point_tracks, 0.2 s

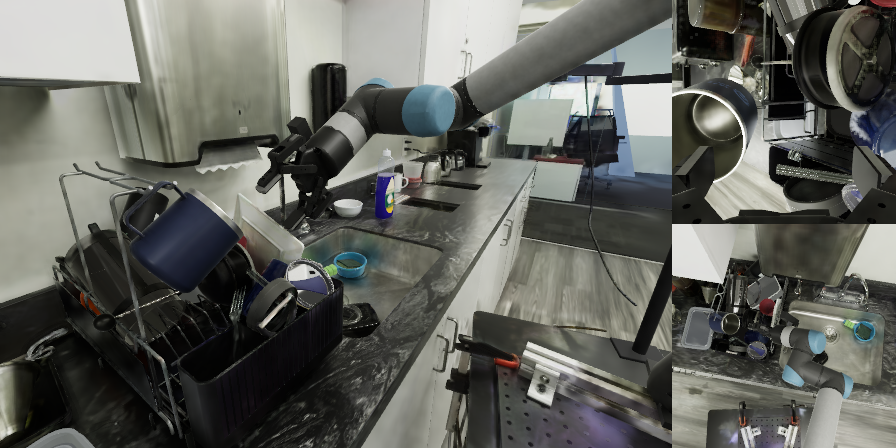R -93 -25 507, -60 73 -34, 32 61 73, 82. Camera 432, -1 -94 -35
0: (323.5, 157.4, 0.548)
1: (260.6, 185.1, 0.470)
2: (290.6, 227.4, 0.544)

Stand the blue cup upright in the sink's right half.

0: (308.7, 156.1, 0.513)
1: (238.6, 183.5, 0.432)
2: (273.6, 231.1, 0.503)
